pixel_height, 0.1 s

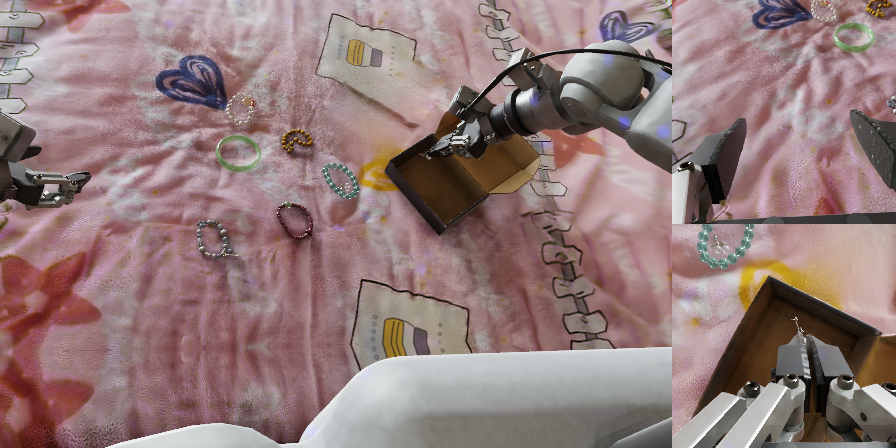R 308 766 553, -41 89 18, 39 -1 92, 6. L -228 676 406, 30 71 64, 90 0 -43, 68. Camera 873, 16 87 46, 98 -18 0

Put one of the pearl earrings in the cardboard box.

R433170073499499499494 L062165196500500500501
